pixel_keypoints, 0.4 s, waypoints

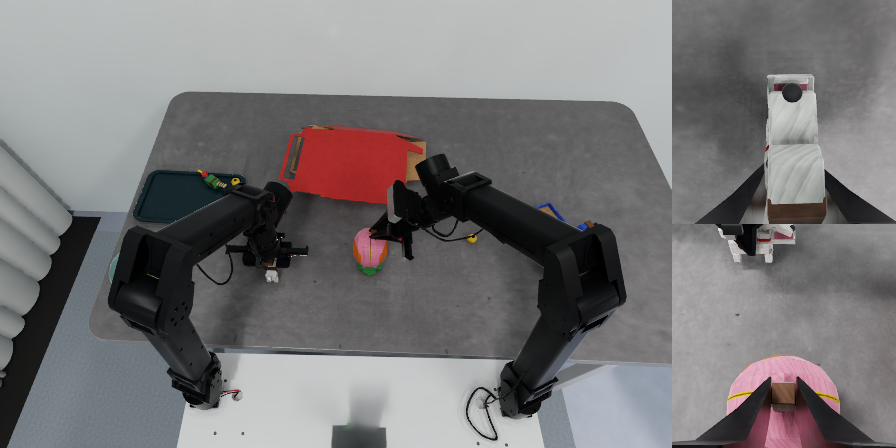R 84 20 873, -75 34 57, 3 -84 55, 13. L -144 98 923, 2 53 85, 100 4 -5, 24. Camera 872, -1 -53 -85

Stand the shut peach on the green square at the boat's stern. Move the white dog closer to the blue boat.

R589471465539507470539495462 L425515472441556476427556475
